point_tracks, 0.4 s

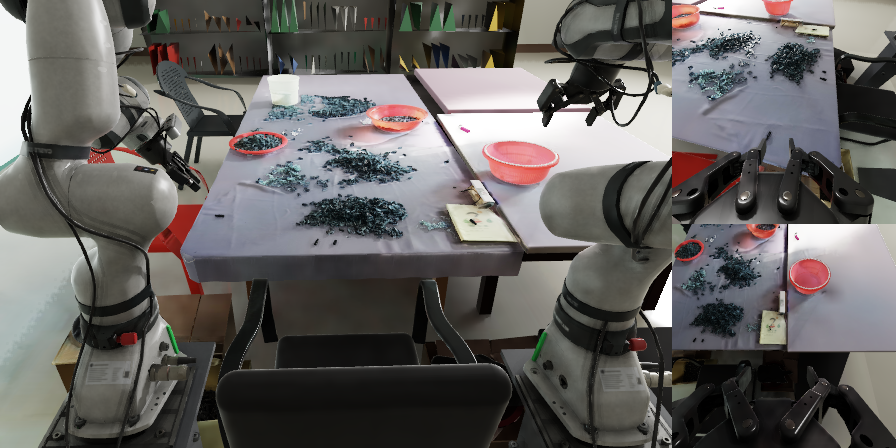R 476 -206 985, -2 57 82, 100 -1 3, 89. L -387 -110 1307, 60 61 51, 24 47 -85, 41. Camera 680, 0 -87 -50
0: (592.2, 76.7, 0.887)
1: (539.6, 124.5, 0.984)
2: (591.6, 124.4, 0.986)
10: (161.0, 154.1, 1.246)
11: (195.3, 188.7, 1.281)
12: (195.5, 179.9, 1.333)

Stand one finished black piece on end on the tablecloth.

10: (172.4, 170.4, 1.349)
11: (203.4, 201.2, 1.350)
12: (211.0, 192.0, 1.403)
